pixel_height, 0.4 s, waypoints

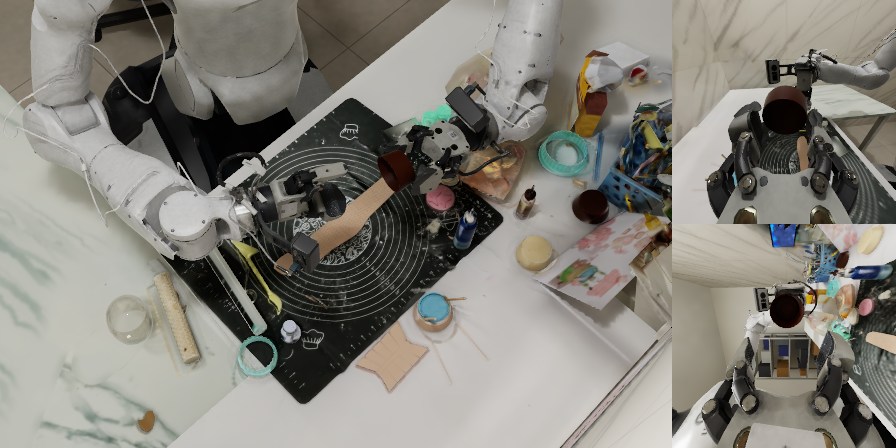R 12 1153 650, 96 1 29, 0 100 0, 91. L 103 1158 682, -79 -18 -58, -59 0 81, 58. Camera 1424, 0 89 45, 100 0 0

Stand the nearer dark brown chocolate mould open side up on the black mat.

R349182272500500500499 L397170268500500500459
